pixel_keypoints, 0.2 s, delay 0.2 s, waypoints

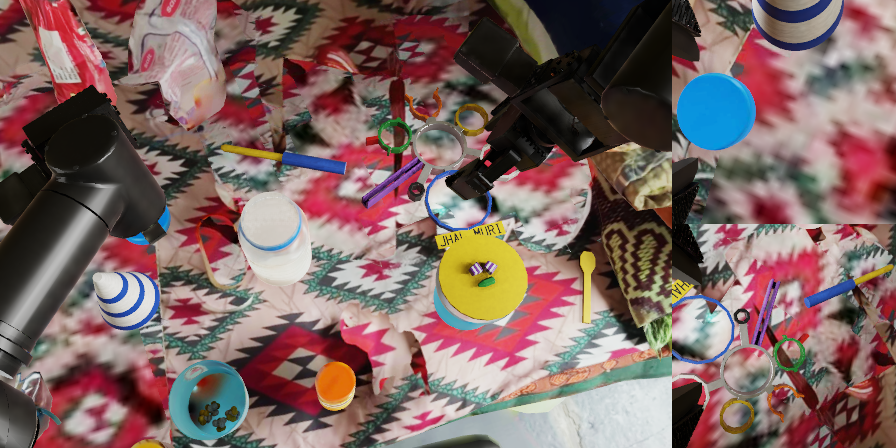R 173 -92 801, -31 10 94, 57 -78 27, 82. L -289 -18 891, 0 36 93, -62 -73 28, 82. Camera 865, 0 -35 -94

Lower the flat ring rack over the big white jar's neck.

R691353523621433522659349521 L276428497286441498323521497
